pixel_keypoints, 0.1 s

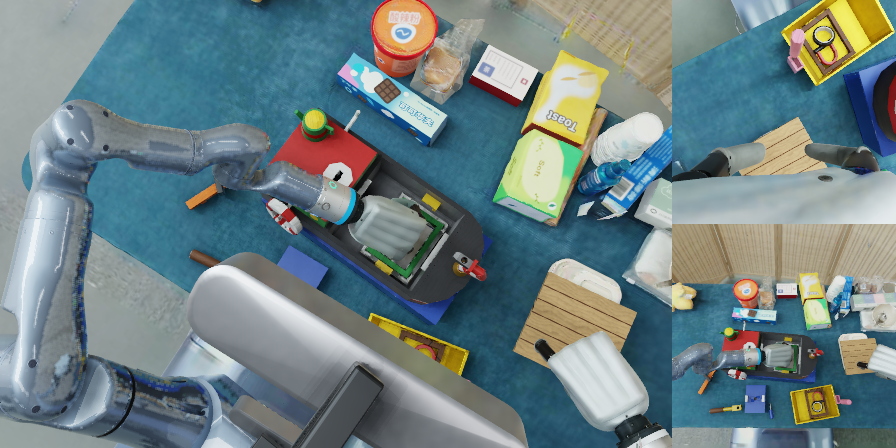R 311 206 821, -14 26 96, -56 -82 14, 35, tips -15 100 119, -28 132 136, -31 81 85, -49 78 81, -63 79 64. L 87 2 992, -4 6 100, 81 59 -1, 17, tips 15 100 114, 35 119 133, 29 80 71, 47 78 67, 63 84 55. Camera 1083, 0 -17 -99

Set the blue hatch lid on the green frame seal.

R772718500735750499709693501t500501499i500499500r500500500 L563491484562511486542488486t500500500i500500500
